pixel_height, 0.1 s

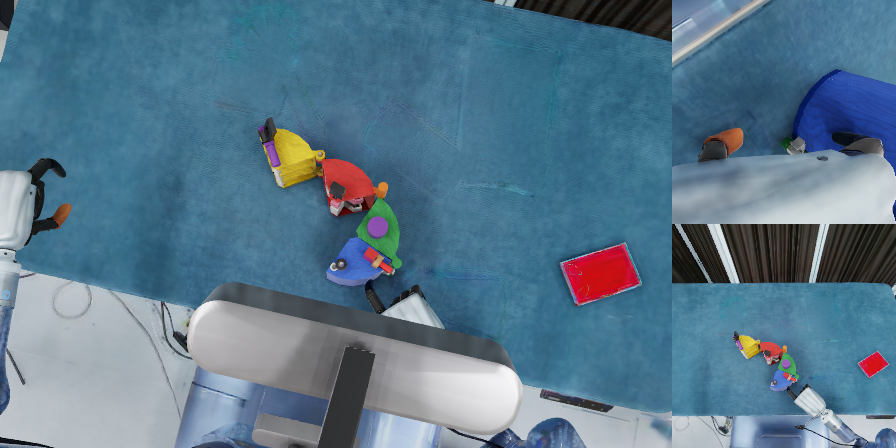R 92 1059 64, -28 82 50, -63 -55 55, 82, tips 0 84 130, -8 154 136, -13 79 74, -29 85 66, -47 88 59. L -406 879 214, 48 80 36, -3 -40 92, 39, tips -1 98 118, 14 134 135, 23 76 92, 36 81 76, 55 87 71. Camera 1103, 0 98 18, 100 0 0

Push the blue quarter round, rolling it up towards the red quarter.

R388301043500499500506t500500500i500500500l500500500 L063192224500500500506t500500499i500499500m500500500
